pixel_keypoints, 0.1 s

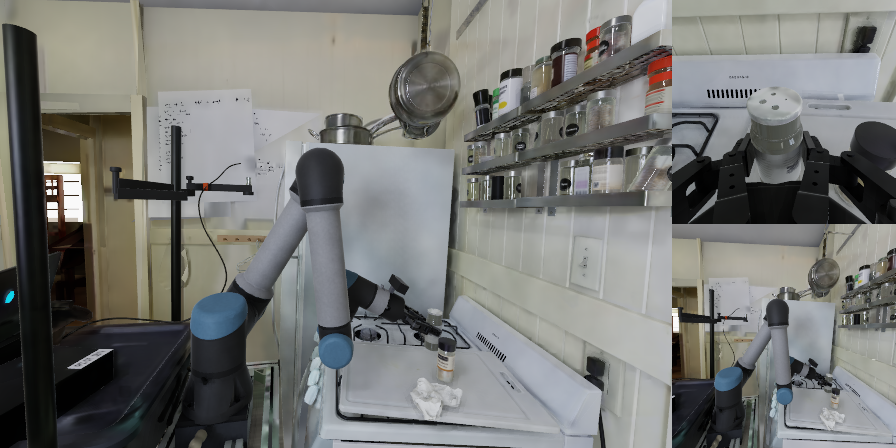R 267 289 769, 88 46 8, 5 8 -100, 40. Camera 461, 4 -100 -7

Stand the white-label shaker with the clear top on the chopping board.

R558630502591653493598664512
